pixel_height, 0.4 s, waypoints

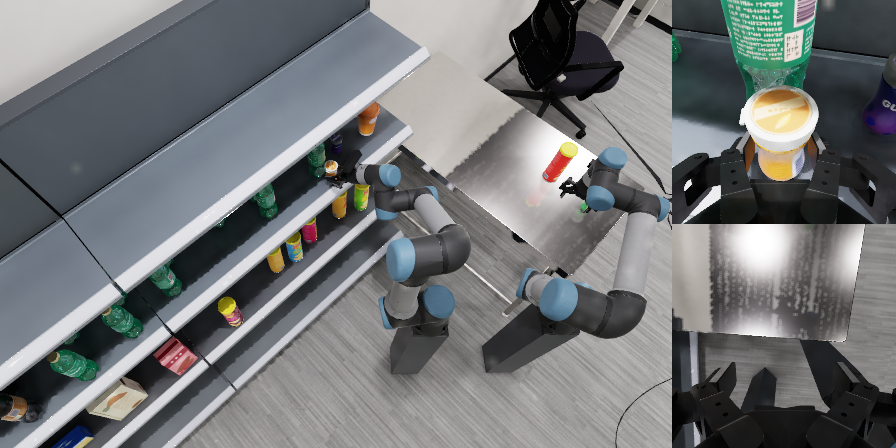R 852 1507 856, 1 100 1, 75 0 -66, 85. L -18 1542 1011, -70 57 42, 52 0 86, 48. Camera 2080, 0 89 46, 100 0 0

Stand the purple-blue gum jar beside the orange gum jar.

R574203573 L340173560500500500523
